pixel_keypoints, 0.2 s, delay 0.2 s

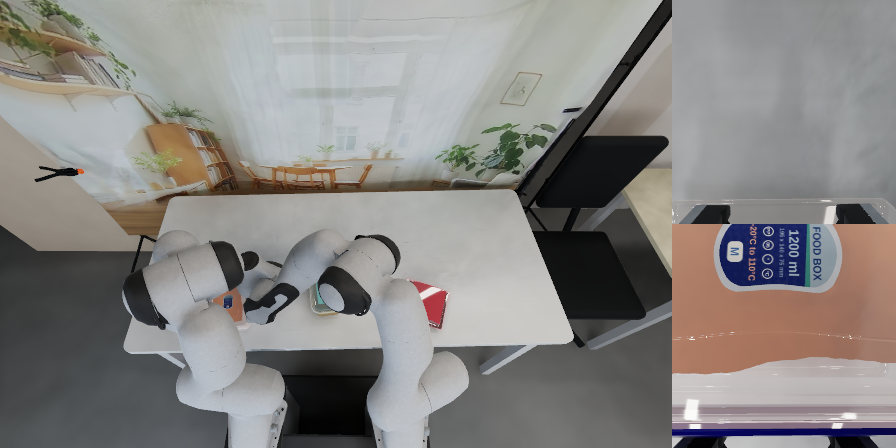R -297 271 1250, -13 58 80, -13 -81 57, 48. L -465 288 1241, 17 54 82, -14 -81 56, 49. Camera 1255, -1 -57 -82

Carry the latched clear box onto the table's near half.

R411594514413630510413600514 L358606514377608515376640511
